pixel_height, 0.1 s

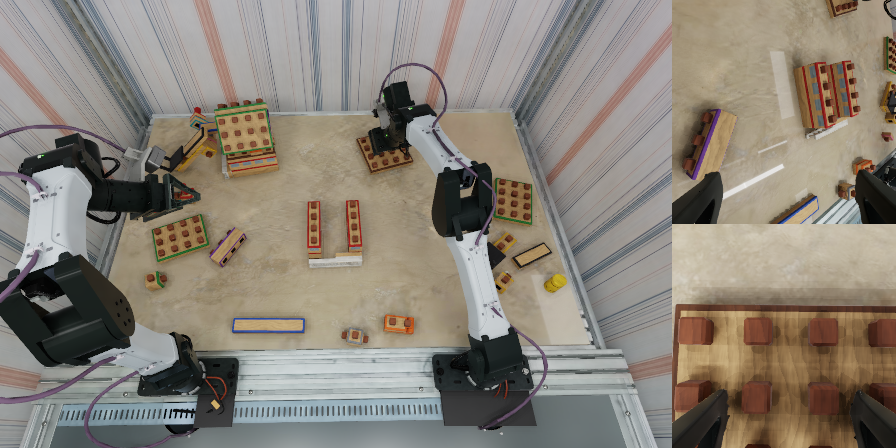R 130 814 724, -15 87 48, 95 0 30, 62. L -307 628 411, 65 67 35, 74 -65 -14, 69. Camera 845, -1 87 49, 100 1 0

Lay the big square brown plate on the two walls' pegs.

R384143032500501500497 L186201217500500500501
